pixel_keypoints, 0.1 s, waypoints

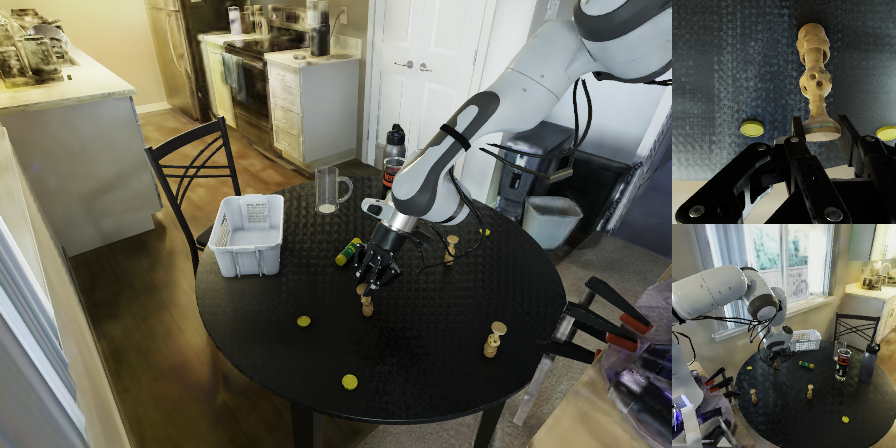R 66 152 910, -41 88 23, 60 45 -66, 30. Camera 722, 1 -84 -55

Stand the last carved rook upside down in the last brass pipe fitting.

R555531519528592494533598516
